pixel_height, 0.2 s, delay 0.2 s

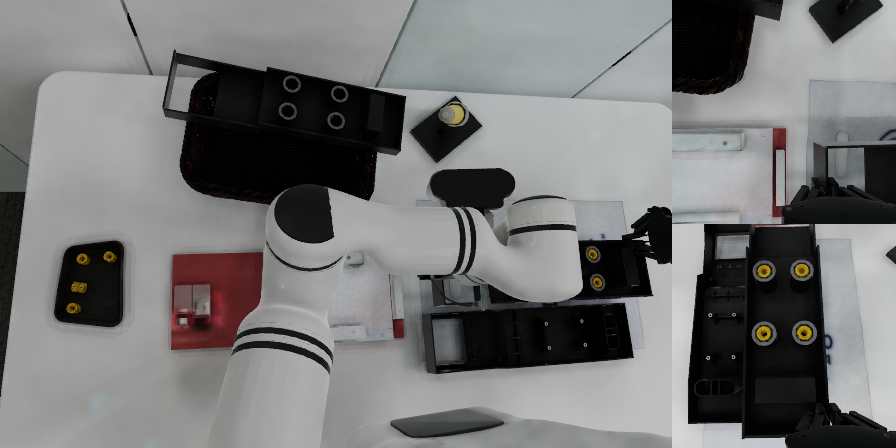R 596 762 159, -26 97 -2, -5 0 100, 3. L 260 744 98, 5 100 4, 100 -5 5, 5. Camera 858, 13 97 22, 99 -14 0

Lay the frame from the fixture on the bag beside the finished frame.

R616245060500500500497 L433277077500500500495
